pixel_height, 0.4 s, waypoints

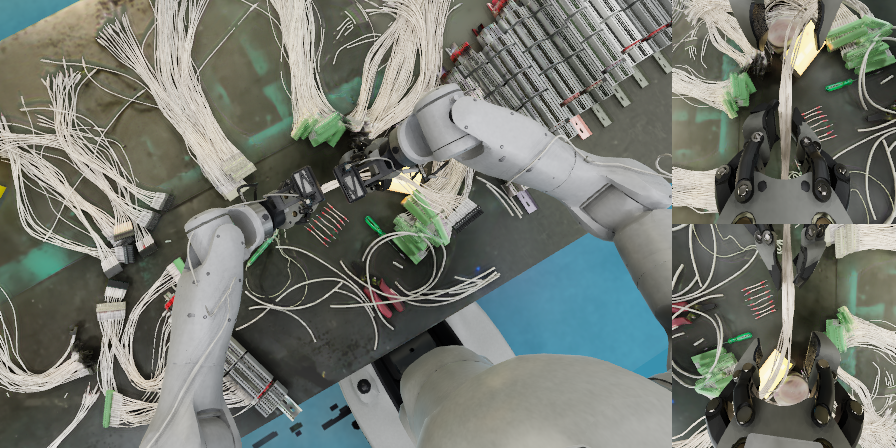R 35 740 171, -56 81 -16, -44 -13 89, 60. L -45 760 139, 65 60 46, 45 18 -87, 15. Camera 921, 0 100 9, 100 0 0

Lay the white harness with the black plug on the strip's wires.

R370162221499511504501 L316193161500499500485
